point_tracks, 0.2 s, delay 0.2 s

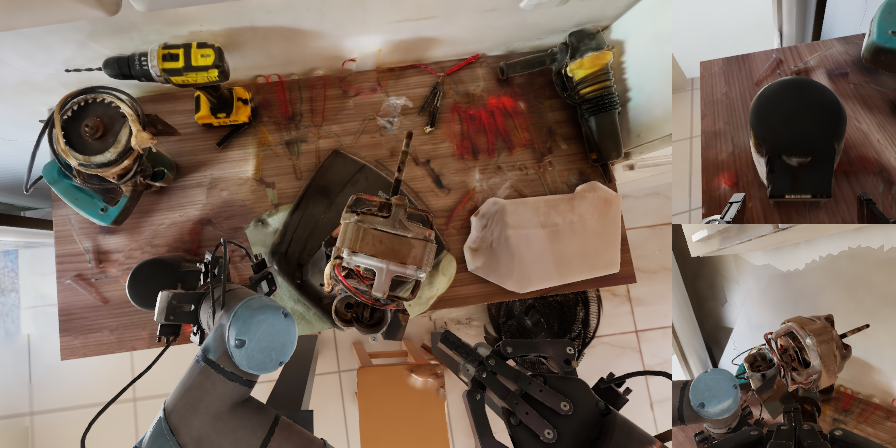R 109 112 320, -73 -53 43, 66 -71 24, 0. L -249 121 628, -56 0 83, 15 -98 9, 87. Camera 745, 0 -10 -99
0: (587.1, 448.8, 0.268)
1: (446.5, 352.8, 0.318)
2: (459.0, 335.6, 0.322)
10: (217.9, 303.0, 0.528)
11: (205.5, 261.1, 0.633)
12: (194.8, 319.7, 0.623)

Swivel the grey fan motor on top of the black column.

0: (587.0, 448.8, 0.269)
1: (446.4, 352.9, 0.318)
2: (459.0, 335.6, 0.323)
10: (108.3, 372.0, 0.384)
11: (120.5, 302.1, 0.491)
12: (121.8, 377.0, 0.492)
